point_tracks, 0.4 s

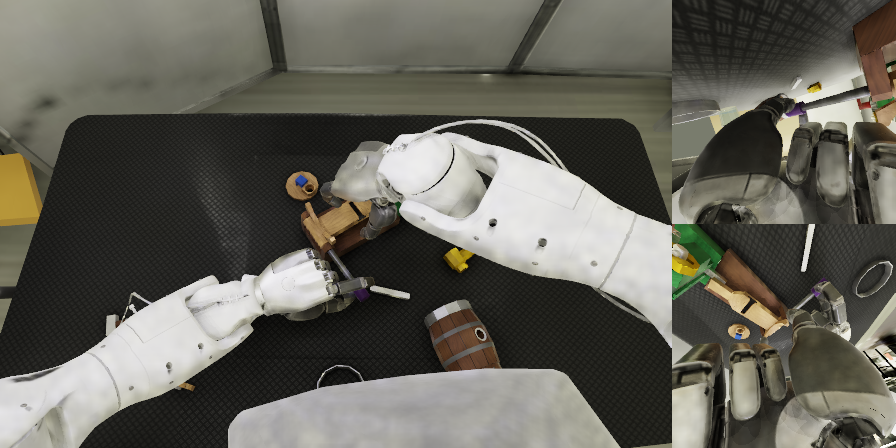R 30 -14 732, 2 42 91, 63 70 -33, 54, tips -47 -65 202, -43 -127 202, -18 -77 99, 1 -78 93, 19 -85 82. L 36 109 760, 74 7 67, 51 -71 -49, 14, tips -43 87 193, -43 110 195, -21 74 101, -1 77 95, 18 83 84. Camera 786, 0 -42 -91
0: (356.6, 176.3, 0.623)
1: (340.2, 199.1, 0.745)
2: (370.3, 231.7, 0.720)
3: (-0.047, -0.065, 0.202)
4: (-0.043, -0.127, 0.202)
5: (-0.018, -0.077, 0.099)
6: (0.001, -0.078, 0.093)
7: (0.019, -0.085, 0.082)
10: (300.3, 292.8, 0.680)
11: (363.8, 283.8, 0.752)
12: (352.6, 297.3, 0.769)
13: (-0.043, 0.087, 0.193)
14: (-0.043, 0.110, 0.195)
15: (-0.021, 0.074, 0.101)
16: (-0.001, 0.077, 0.095)
17: (0.018, 0.083, 0.084)

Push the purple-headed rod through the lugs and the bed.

0: (356.8, 176.3, 0.623)
1: (339.9, 198.6, 0.745)
2: (370.9, 232.2, 0.720)
3: (-0.047, -0.066, 0.202)
4: (-0.042, -0.127, 0.202)
10: (297.2, 288.1, 0.682)
11: (358.3, 281.9, 0.758)
12: (351.9, 289.8, 0.768)
